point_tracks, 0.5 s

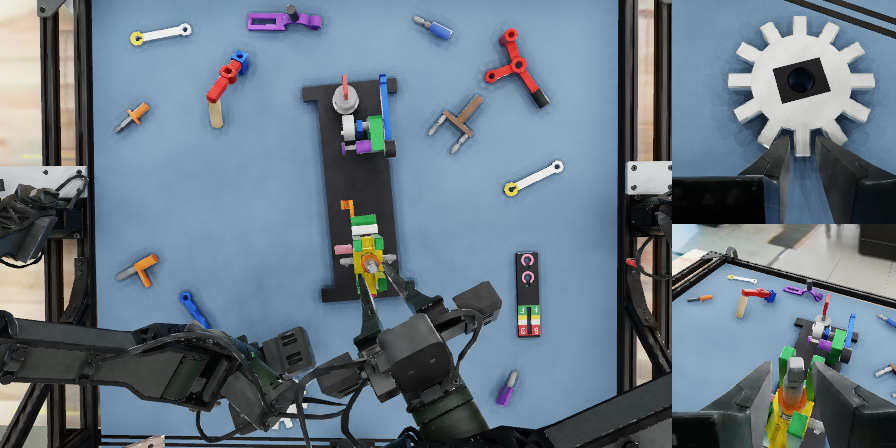R 44 59 458, -39 -78 49, 89 -46 -3, 24. L -109 240 678, 21 46 86, -93 37 3, 16. Camera 697, -3 2 -100
0: (434.0, 387.9, 0.399)
1: (359.2, 288.6, 0.458)
2: (395.5, 269.8, 0.457)
10: (235.9, 362.2, 0.575)
11: (256.9, 380.0, 0.679)
12: (277.9, 371.8, 0.678)

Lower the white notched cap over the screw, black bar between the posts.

0: (434.3, 387.8, 0.399)
1: (358.9, 288.8, 0.458)
2: (396.0, 269.5, 0.457)
10: (236.5, 362.8, 0.576)
11: (258.4, 380.1, 0.680)
12: (277.4, 372.7, 0.679)
